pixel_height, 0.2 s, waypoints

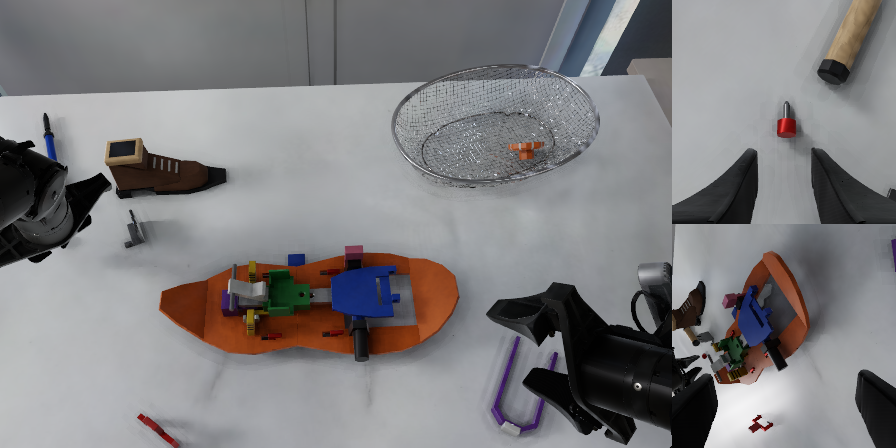R 174 491 193, -54 67 51, 48 74 -46, 83. L -359 594 381, -33 90 29, 66 0 75, 33. Camera 643, 0 83 56, 100 0 0

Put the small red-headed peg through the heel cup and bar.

R523346152500500500501 L058238038501500500499
